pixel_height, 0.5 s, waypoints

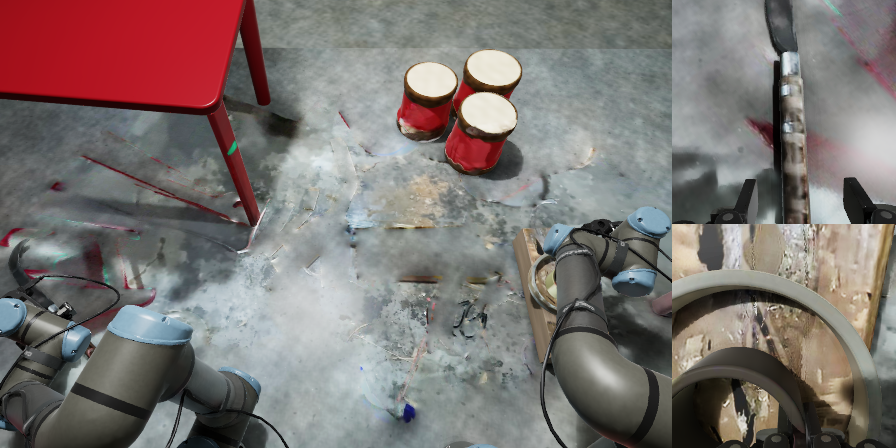R 667 1128 468, 0 100 1, 99 0 15, 11. L -756 1135 338, -25 94 23, 66 -1 75, 60. Camera 1260, -1 87 50, 100 1 0

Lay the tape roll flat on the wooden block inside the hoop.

R581279131499499500519 L058328126500500500501
